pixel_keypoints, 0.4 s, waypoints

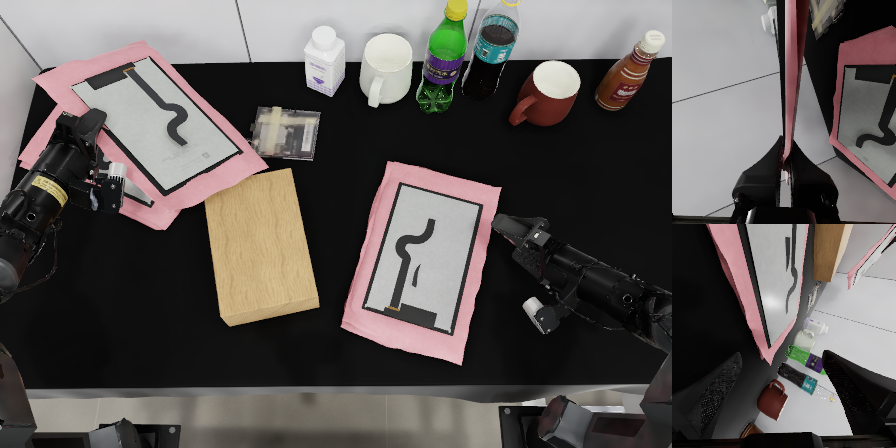R 262 24 825, -60 -41 69, -51 -47 -72, 100. L -337 -146 783, 23 -77 60, -31 53 79, 5. Camera 857, -1 -39 -92

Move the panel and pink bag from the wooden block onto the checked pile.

R747581500685551502661495498 L204450596227381598224366606
